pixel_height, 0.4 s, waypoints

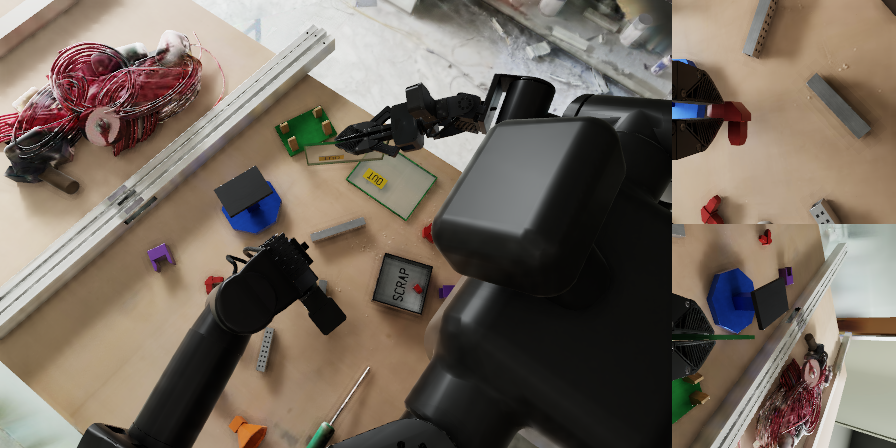R 14 792 398, -91 42 -3, -8 -12 99, 5. L -109 849 168, -16 96 24, -77 3 -63, 12. Camera 964, 0 96 27, 100 0 0

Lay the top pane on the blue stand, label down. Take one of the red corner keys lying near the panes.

R321161179551499510495 L282259114500500500488
